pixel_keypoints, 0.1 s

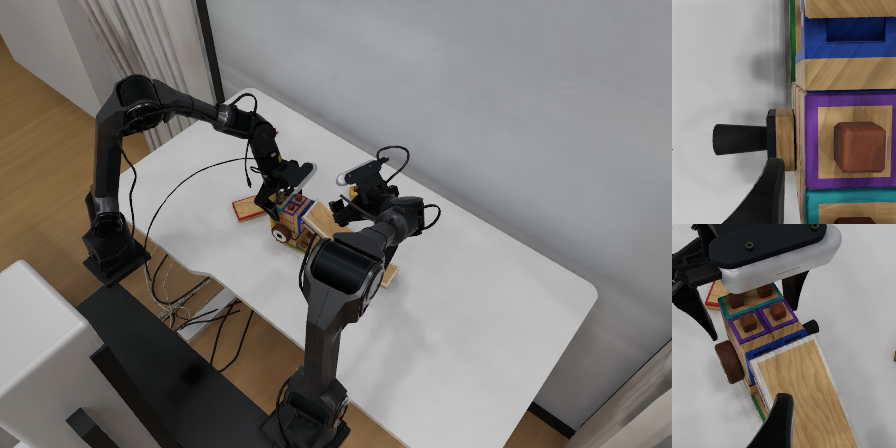R 30 -53 1198, -44 -18 88, 84 -42 33, 77. L -119 -47 1365, 22 70 68, -54 67 -51, 85. Camera 1182, 0 -61 -79

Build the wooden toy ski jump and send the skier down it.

R543476500494477499534447501 L435374468440458468464410473
